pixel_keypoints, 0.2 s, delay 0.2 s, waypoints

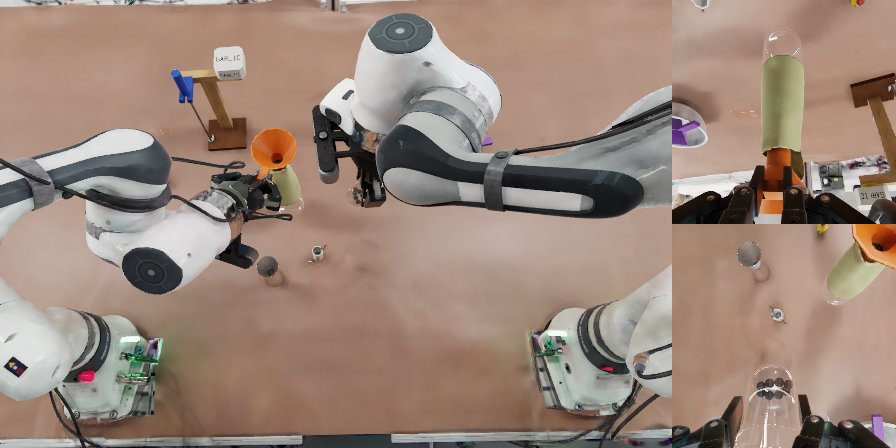R 53 -64 804, -4 42 91, -13 -90 41, 46. L -140 -87 843, 24 -40 88, -95 -30 12, 16. Camera 1055, -1 -33 -94

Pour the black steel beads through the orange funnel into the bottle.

R517366487508439494505421475 L400464499422428498431434501
